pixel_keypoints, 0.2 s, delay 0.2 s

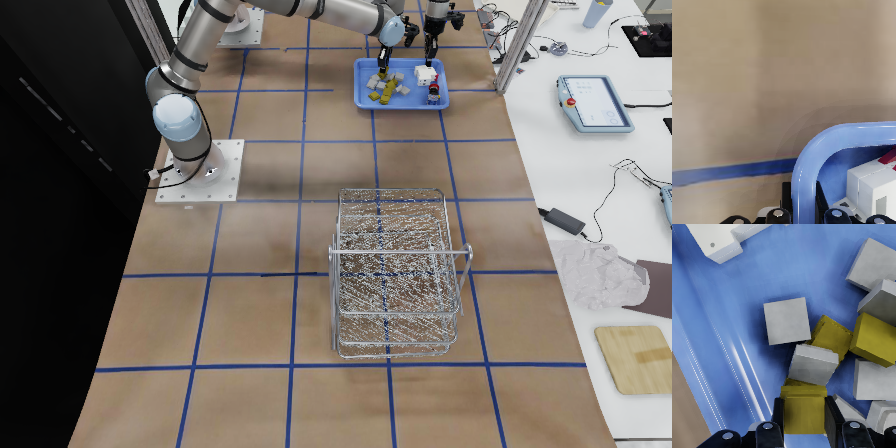R 177 -576 1404, 0 48 87, -36 82 -45, 30. L 350 -613 1455, 0 70 71, -2 71 -70, 16. Camera 988, -1 -49 -87

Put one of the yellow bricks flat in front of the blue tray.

R553211483549252482549262486 L597210500592262504590258496
